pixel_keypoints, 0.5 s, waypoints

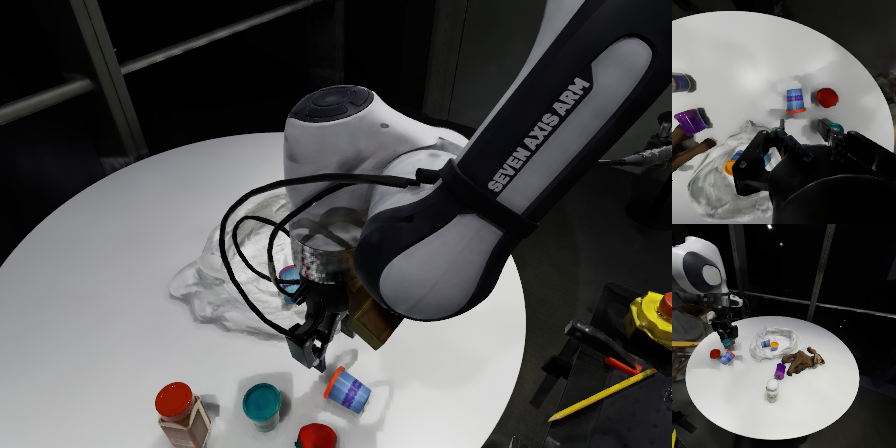R -3 163 568, 1 77 64, -61 51 -60, 62. Camera 608, 0 -76 -65

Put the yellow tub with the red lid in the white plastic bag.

R516626494527679498499748495
